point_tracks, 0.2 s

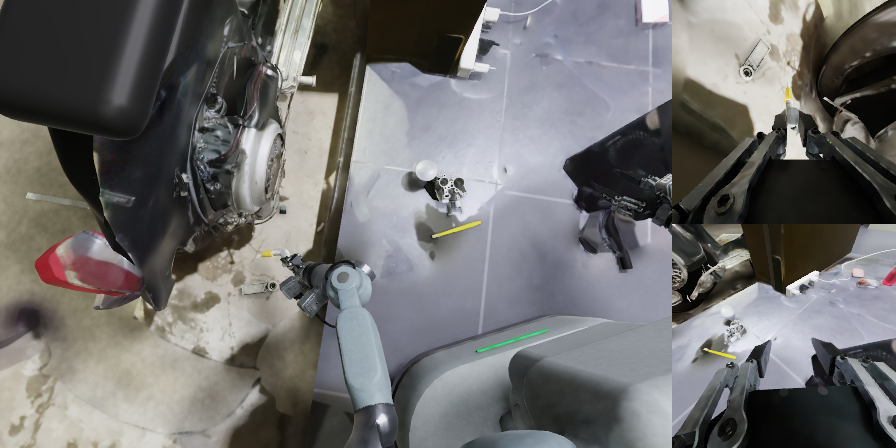R 601 -99 923, -44 -56 70, 83 -55 8, 59. L -139 101 1118, -56 -12 82, -54 -70 -47, 14. Camera 1284, 0 -18 -98
0: (660.7, 208.1, 0.839)
1: (593.4, 188.8, 0.920)
2: (621.0, 169.7, 0.926)
10: (306.8, 271.1, 1.020)
11: (280.4, 257.4, 1.110)
12: (288.0, 265.7, 1.126)

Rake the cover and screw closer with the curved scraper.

0: (660.7, 208.1, 0.839)
1: (593.2, 189.0, 0.919)
2: (621.3, 169.5, 0.926)
10: (311.1, 257.9, 1.028)
11: (286.9, 246.9, 1.123)
12: (291.0, 252.4, 1.132)
